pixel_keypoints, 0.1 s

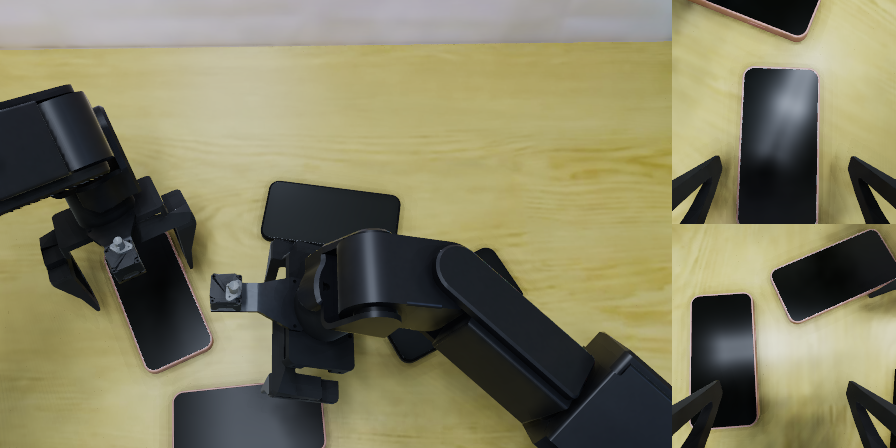R -60 109 721, -53 38 76, -3 -90 43, 99. L -201 56 772, 21 77 61, -89 41 -21, 99. Camera 760, 0 -44 -90

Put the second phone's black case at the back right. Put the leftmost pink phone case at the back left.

R505553519450709523454533526 L261448499251625498362551498
